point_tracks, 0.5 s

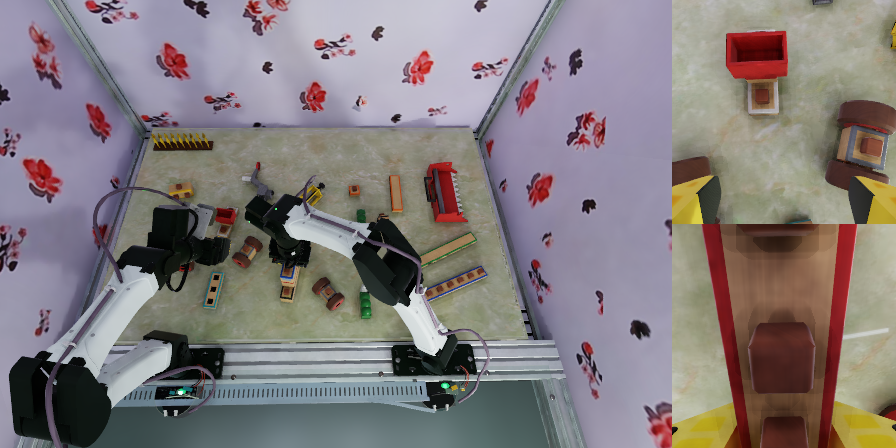R -114 99 928, -3 49 87, 99 14 -4, 31. L -315 43 884, 14 -12 98, 97 22 -11, 66. Camera 912, 2 -48 -88
0: (288.8, 241.4, 0.823)
1: (282.9, 260.5, 0.929)
2: (302.2, 263.2, 0.927)
10: (183.3, 250.5, 0.766)
11: (226.3, 245.1, 0.880)
12: (194.1, 237.4, 0.889)

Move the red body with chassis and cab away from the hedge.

0: (288.5, 241.6, 0.823)
1: (279.8, 260.1, 0.929)
2: (304.9, 263.7, 0.927)
10: (183.1, 250.5, 0.767)
11: (226.0, 245.3, 0.881)
12: (193.8, 237.7, 0.890)
